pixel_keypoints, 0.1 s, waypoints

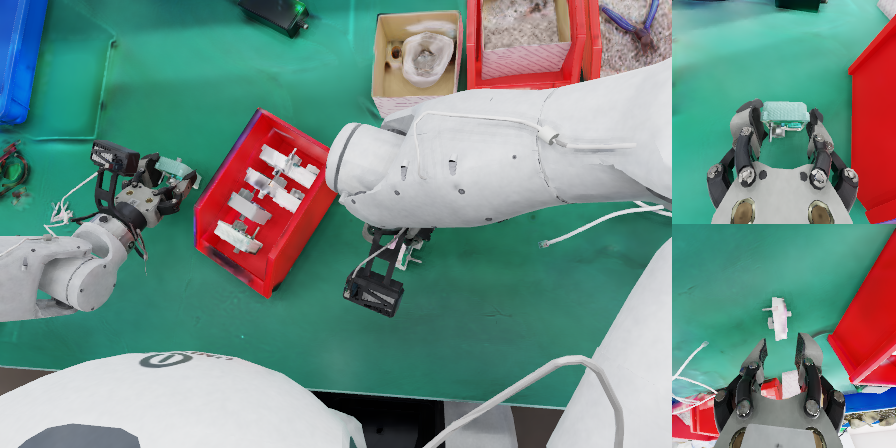R 86 13 767, 16 28 95, -91 -33 25, 41. L -275 -91 931, 44 -68 59, 90 32 -30, 57. Camera 850, -23 -22 -95

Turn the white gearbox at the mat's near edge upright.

R552478506579524504542507504 L297493504351426509333418496
